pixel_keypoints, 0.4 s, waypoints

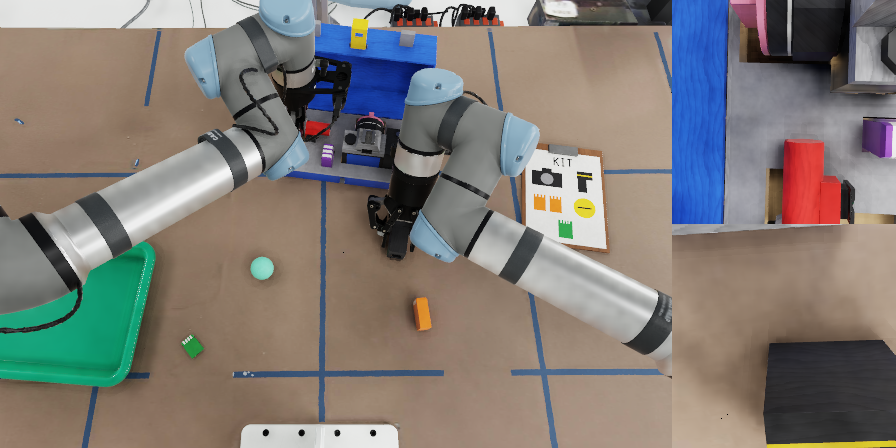R 118 36 822, -8 76 65, 99 16 -6, 51. L -74 -206 898, -1 32 95, -14 94 -32, 33. Camera 821, 0 -35 -94

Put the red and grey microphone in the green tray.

R577438475547513479582521479 L456290477460352486463339475
